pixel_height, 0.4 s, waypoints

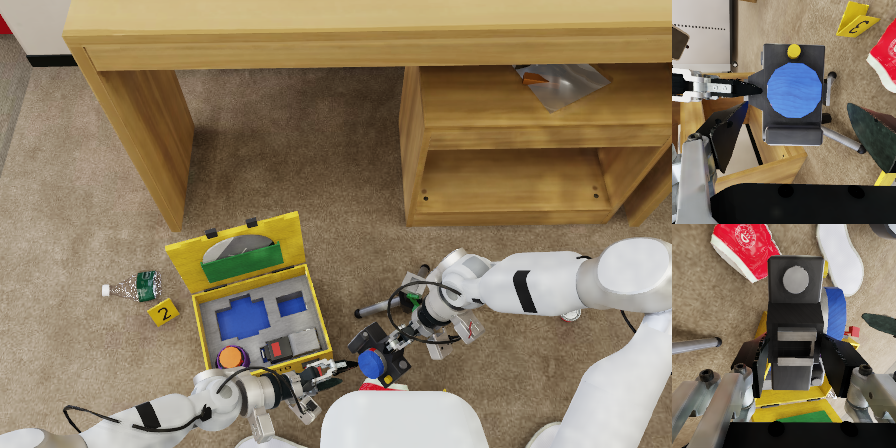R 102 1272 371, -44 89 -15, -69 -44 -57, 40. L 5 1272 316, 83 46 33, -42 89 -19, 82. Camera 1581, -1 88 47, 100 1 0

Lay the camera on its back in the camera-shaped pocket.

R392347309500500500476 L369366284500500497499
